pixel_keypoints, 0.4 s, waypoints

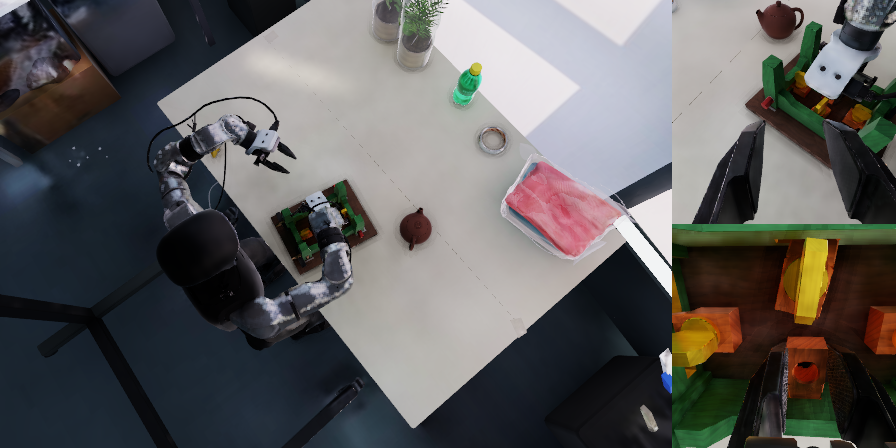R -24 14 1270, -6 12 99, 88 -46 11, 24. L -119 -151 1155, 81 45 38, -39 89 -24, 38. Camera 1257, -1 -26 -97

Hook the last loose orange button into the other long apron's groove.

R493502499488512500494507498 L412374500448428499459394501
